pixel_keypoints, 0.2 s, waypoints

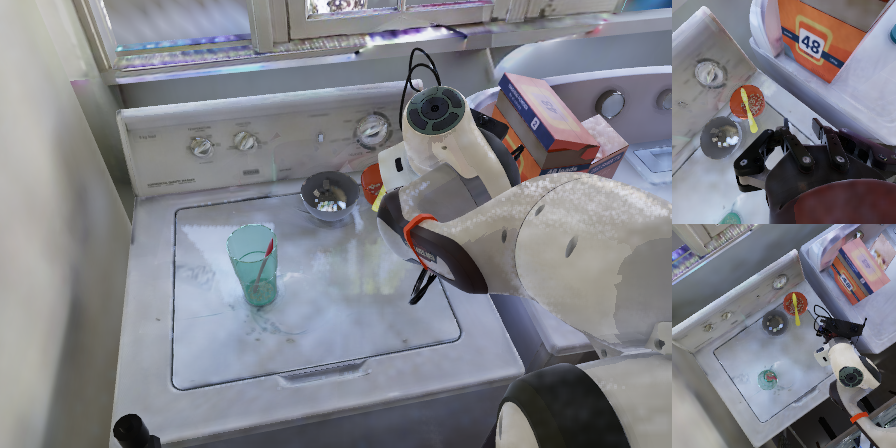R 192 -52 927, 22 23 95, 79 52 -31, 46. Camera 804, 0 -68 -73

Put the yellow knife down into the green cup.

R582430522568450519603471521
